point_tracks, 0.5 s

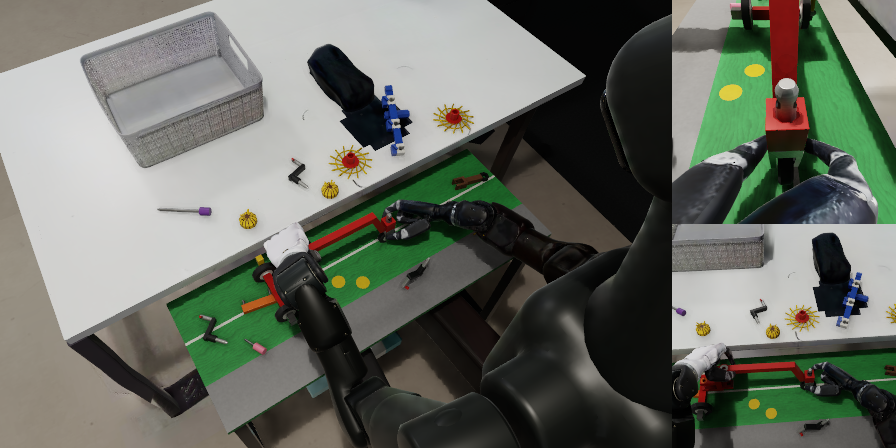R 111 19 1149, -76 61 21, -47 -75 47, 24, tips 1 89 167, -1 132 183, -14 93 121, -32 100 124, -51 106 119. L -46 50 1025, 40 26 88, -53 -72 45, 16, tips -4 103 162, -4 145 167, 12 111 112, 28 109 113, 48 110 110. Camera 882, 0 -55 -84
0: (427.2, 199.7, 1.124)
1: (389.8, 239.9, 1.139)
2: (379.9, 225.3, 1.160)
3: (0.001, 0.089, 0.167)
4: (-0.001, 0.132, 0.183)
5: (-0.014, 0.093, 0.121)
6: (-0.032, 0.100, 0.124)
7: (-0.051, 0.106, 0.119)
10: (284.2, 234.1, 0.920)
11: (308.7, 242.0, 1.034)
12: (317.7, 255.2, 1.017)
13: (-0.004, 0.103, 0.162)
14: (-0.004, 0.145, 0.167)
15: (0.012, 0.111, 0.112)
16: (0.028, 0.109, 0.113)
17: (0.048, 0.110, 0.110)

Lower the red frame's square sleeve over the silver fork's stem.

0: (427.1, 199.2, 1.124)
1: (391.0, 241.5, 1.136)
2: (378.1, 222.4, 1.163)
3: (0.001, 0.087, 0.168)
4: (-0.001, 0.135, 0.183)
10: (284.7, 233.9, 0.922)
11: (311.1, 245.2, 1.032)
12: (316.0, 252.5, 1.023)
14: (-0.004, 0.144, 0.167)
